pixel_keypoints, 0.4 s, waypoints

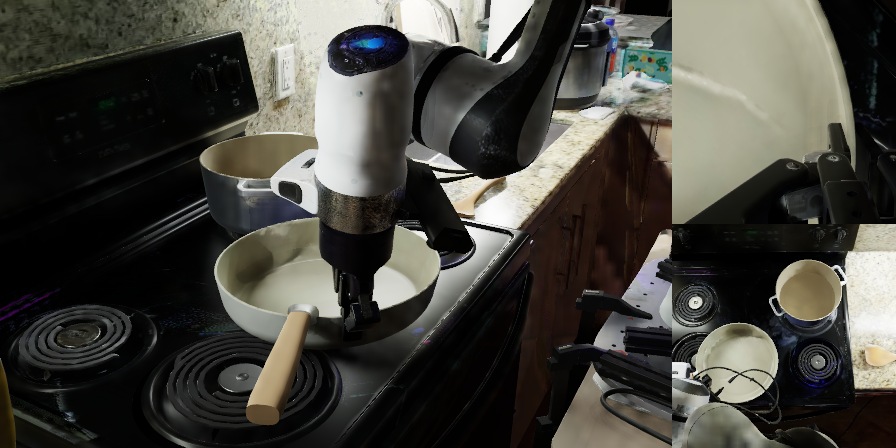R 18 117 860, -2 78 63, 21 62 -76, 5. Camera 594, 0 -91 -41

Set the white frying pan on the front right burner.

R596434668589535653590551660
